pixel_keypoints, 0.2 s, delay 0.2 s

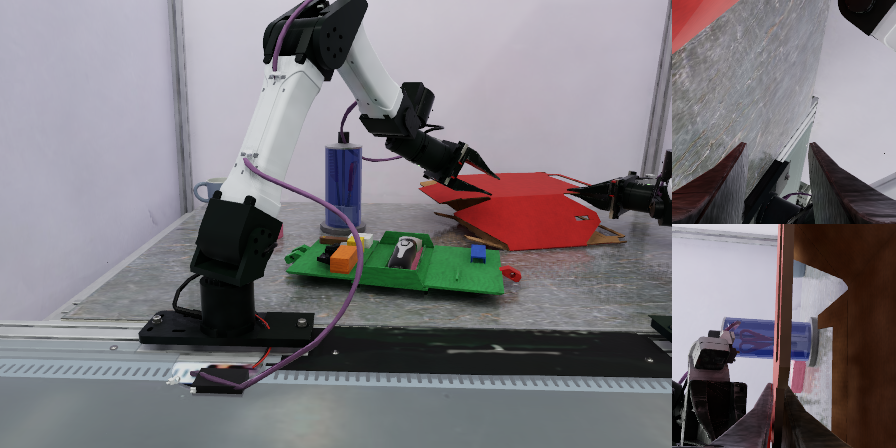R 503 -69 1063, -70 -21 69, 0 96 29, 2. L 279 -75 936, 87 40 29, 45 -88 -15, 28. Camera 300, 0 -96 -26

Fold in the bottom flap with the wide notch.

R822467509759447510758458508 L598406504655433504643464503
